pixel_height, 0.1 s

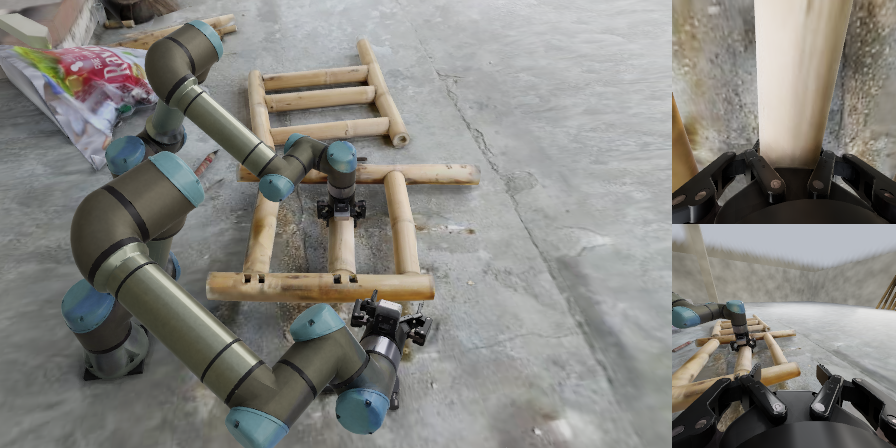R 125 822 601, 30 34 89, 95 0 -32, 88. L 16 1064 1064, 0 98 18, -100 0 -1, 76. Camera 1119, 0 71 71, 100 0 0

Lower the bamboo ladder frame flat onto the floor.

R398301296500500500501 L342224054502500500459
